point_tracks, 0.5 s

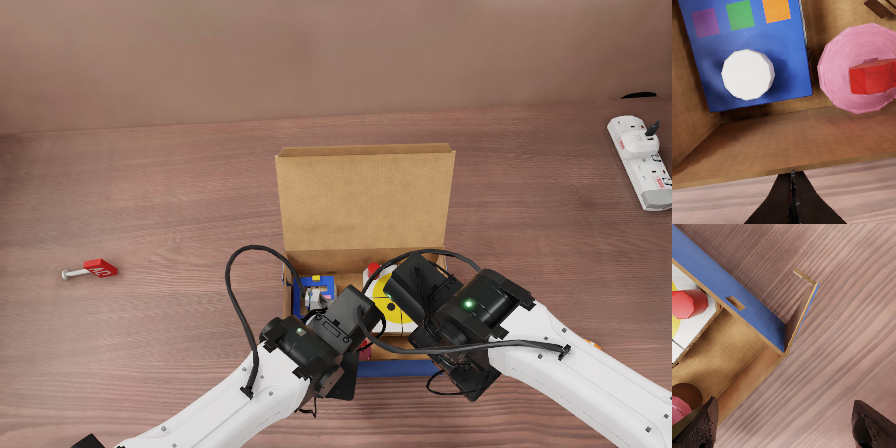R 162 185 767, 13 38 92, 67 65 -36, 63. L -20 217 809, 3 30 95, 99 13 -7, 0. Camera 898, -1 -49 -87
0: (459.6, 342.6, 0.656)
1: (430.8, 336.5, 0.781)
2: (475.9, 380.7, 0.752)
10: (317.0, 367.9, 0.695)
11: (329.1, 373.6, 0.808)
12: (315.5, 371.5, 0.810)

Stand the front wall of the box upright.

0: (461.6, 342.4, 0.661)
1: (435.7, 336.8, 0.786)
2: (479.9, 382.8, 0.753)
